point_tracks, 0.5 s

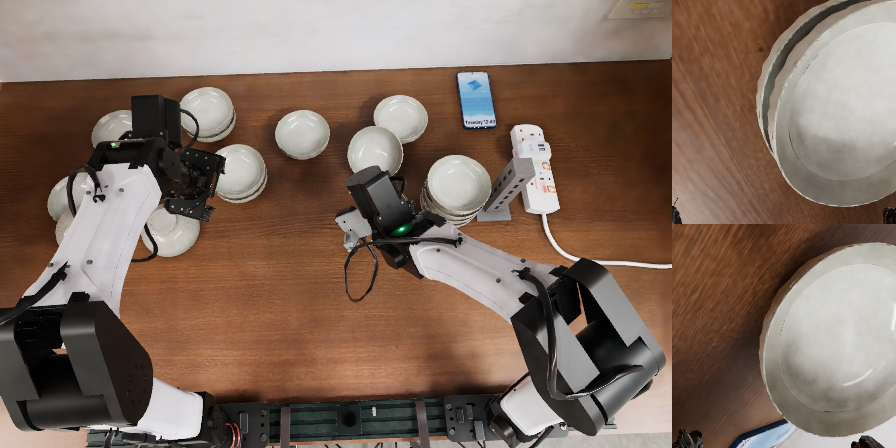R 95 -66 779, 7 -44 89, -58 -74 -32, 46. L -220 -62 732, 12 4 99, 26 -96 1, 65. Camera 793, -1 -36 -93
0: (388.6, 216.1, 0.672)
1: (395.0, 202.4, 0.790)
2: (376.3, 175.9, 0.769)
10: (180.0, 179.4, 0.613)
11: (219.7, 166.5, 0.732)
12: (207.0, 212.1, 0.732)

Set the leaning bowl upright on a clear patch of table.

0: (386.9, 217.8, 0.677)
1: (397.7, 201.6, 0.792)
2: (377.7, 175.8, 0.771)
10: (180.0, 179.5, 0.613)
11: (219.6, 166.7, 0.732)
12: (207.1, 211.9, 0.732)
